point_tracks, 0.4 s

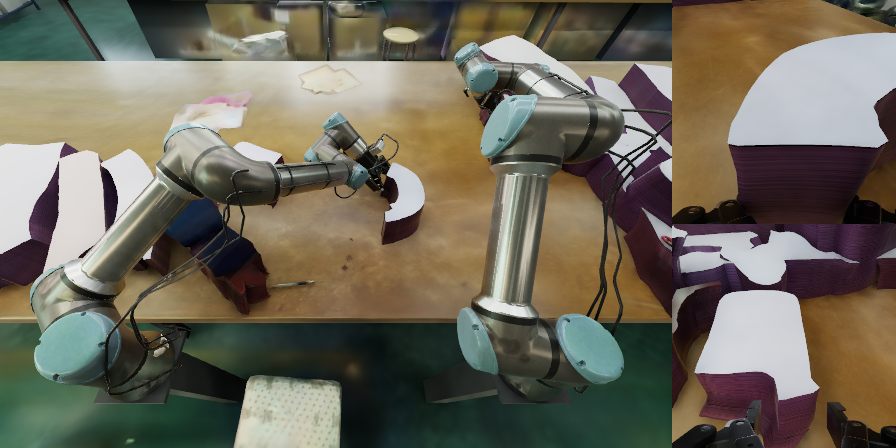R 618 -359 1009, 67 58 46, -29 78 -56, 57. L 198 -137 1010, 67 65 36, -43 73 -53, 69. Camera 762, 0 -58 -81
0: (490.5, 100.9, 0.954)
1: (503.2, 120.7, 1.031)
2: (504.3, 132.8, 0.988)
10: (369.2, 163.1, 0.967)
11: (385.6, 195.0, 0.986)
12: (393.5, 179.0, 1.034)

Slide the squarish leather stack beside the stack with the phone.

0: (490.5, 100.8, 0.953)
1: (503.2, 120.6, 1.031)
2: (504.3, 132.7, 0.987)
10: (368.9, 161.9, 0.963)
11: (384.5, 195.7, 0.977)
12: (394.1, 176.3, 1.034)
